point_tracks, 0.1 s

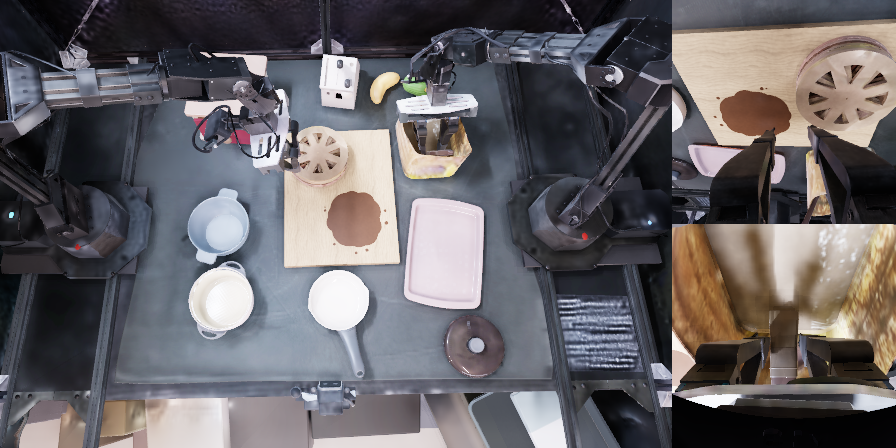R 197 -153 914, 4 69 72, 100 -9 4, 24. L -74 -116 810, 25 41 88, 0 -91 42, 25. Camera 874, -1 -32 -95
0: (438.8, 97.7, 0.828)
1: (420.7, 150.8, 0.914)
2: (441.7, 149.0, 0.915)
10: (270.5, 120.7, 0.705)
11: (296.0, 150.5, 0.819)
12: (294.9, 171.4, 0.800)

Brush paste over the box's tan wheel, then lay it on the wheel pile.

0: (438.8, 97.7, 0.828)
1: (426.5, 150.3, 0.914)
2: (436.0, 149.5, 0.915)
10: (265.4, 117.6, 0.695)
11: (291.9, 148.2, 0.810)
12: (291.2, 168.9, 0.791)
